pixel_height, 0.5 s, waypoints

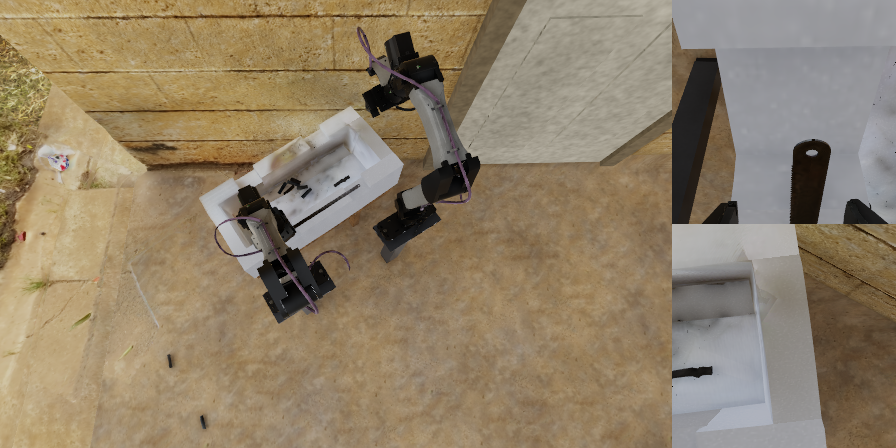R 131 836 654, -22 89 39, 87 -1 50, 87. L -148 1058 343, 29 94 18, -56 2 83, 34. Camera 1585, 0 95 32, 100 0 0

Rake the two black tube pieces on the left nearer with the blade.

R382101749500500500501 L290229505502499501495
